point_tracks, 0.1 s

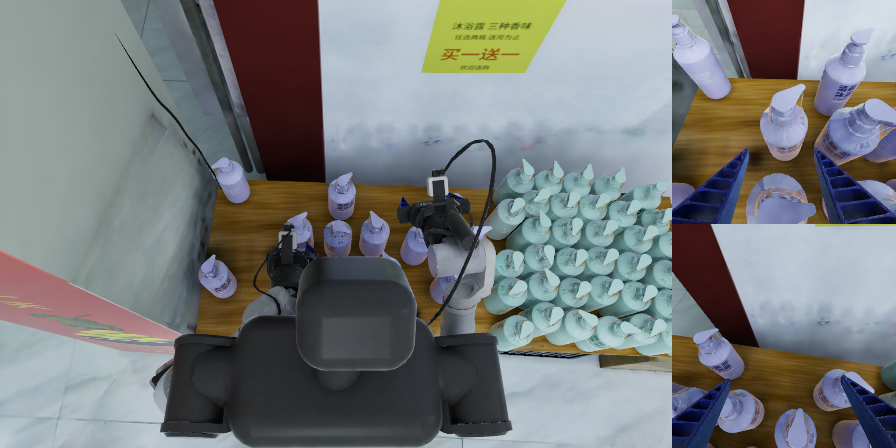R 219 -70 1218, -13 -54 83, 99 -14 6, 103. L -109 53 1292, -2 -53 85, 100 -1 1, 62. Camera 1474, 0 -34 -94
0: (439.4, 221.7, 1.118)
1: (400.3, 199.2, 1.214)
2: (449.0, 192.2, 1.221)
10: (291.6, 272.4, 1.191)
11: (310.1, 244.1, 1.293)
12: (278.6, 244.4, 1.292)

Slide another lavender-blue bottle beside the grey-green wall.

10: (292.3, 266.6, 1.211)
11: (310.7, 239.2, 1.313)
12: (279.5, 239.4, 1.313)
